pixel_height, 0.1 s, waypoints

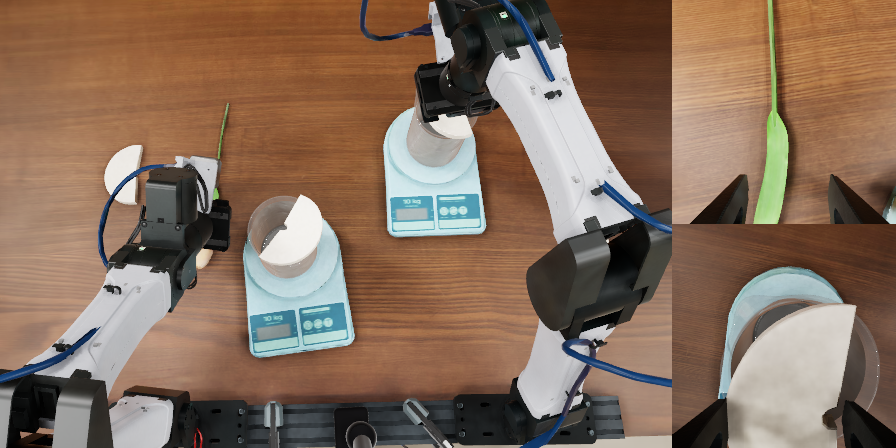R 160 701 397, -3 97 24, 98 -2 19, 55. L -189 831 288, 6 80 60, 99 2 -12, 37. Camera 889, 1 95 30, 100 -1 0

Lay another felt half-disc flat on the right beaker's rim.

R439100197502493503460 L206200068503497498499
